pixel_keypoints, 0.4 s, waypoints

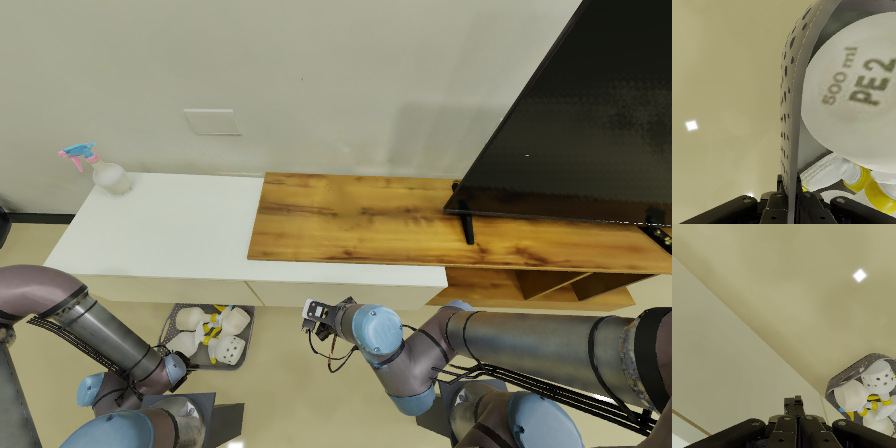R -21 248 722, -31 24 92, -70 60 -39, 0. L -518 524 979, 50 24 83, 6 -97 24, 4. Camera 1177, 2 -53 -85

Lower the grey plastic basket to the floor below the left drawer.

R461670629452654605449660610 L343679556374670548373676551
